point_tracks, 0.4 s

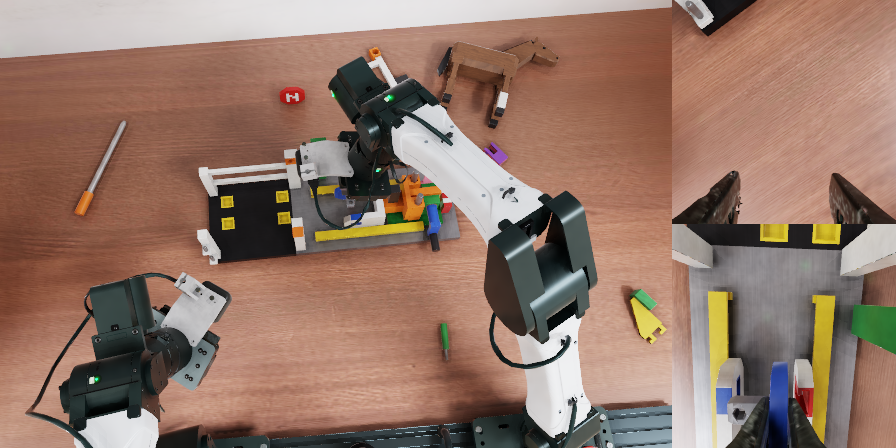R 18 -58 877, -28 34 90, -13 -94 31, 7. L -191 153 779, 17 -3 99, 87 48 -13, 39. Camera 910, 1 -33 -94
0: (373.4, 152.9, 0.769)
1: (348.4, 195.2, 0.873)
2: (346.0, 179.3, 0.881)
10: (158.2, 356.2, 0.660)
11: (217.4, 344.1, 0.775)
12: (182.1, 322.5, 0.783)

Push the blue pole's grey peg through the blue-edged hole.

0: (376.1, 156.1, 0.779)
1: (352.8, 196.0, 0.884)
2: (351.1, 184.5, 0.890)
10: (109.1, 369.1, 0.635)
11: (196.8, 338.4, 0.731)
12: (163.2, 314.0, 0.747)
